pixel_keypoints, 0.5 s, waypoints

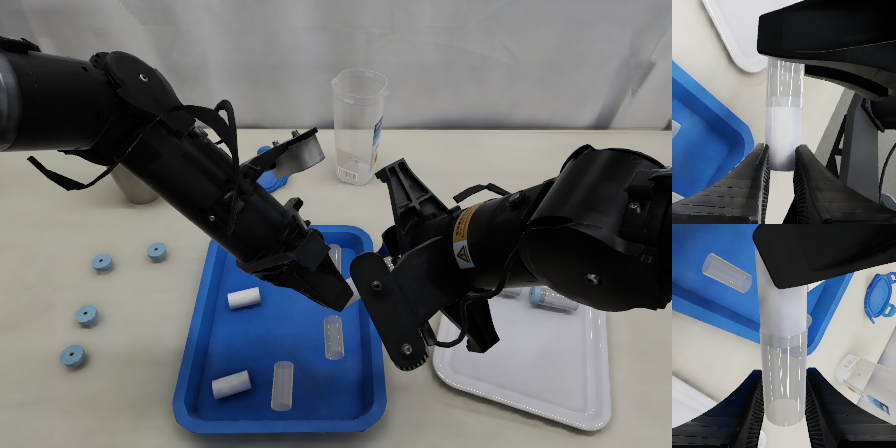R 57 38 430, -33 17 93, -46 -89 1, 22. L -5 59 402, 67 64 36, 45 3 -89, 13. Camera 506, 1 -68 -73

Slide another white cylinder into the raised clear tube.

R633533499563574499553545499 L408454527515590525501582515
